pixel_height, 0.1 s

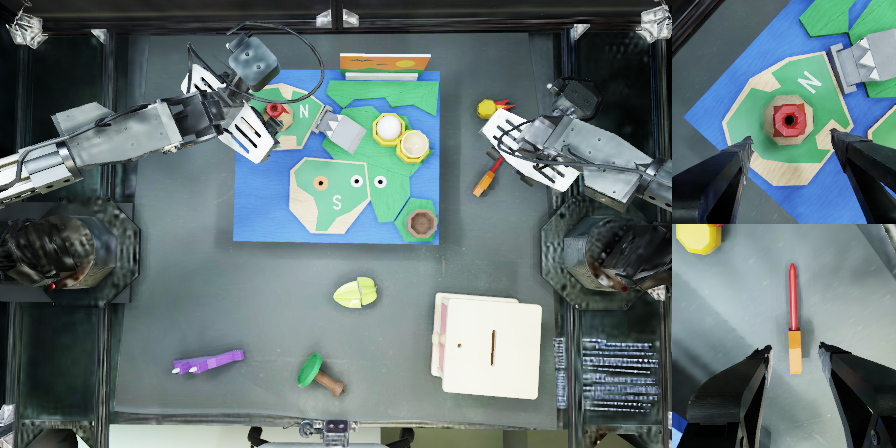R 273 778 148, 5 99 10, 78 2 -62, 31. L -127 695 212, 37 86 36, 70 -1 -71, 53. Camera 861, -2 100 5, 100 2 0

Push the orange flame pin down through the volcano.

R509162080500500498501 L263111166500500500501
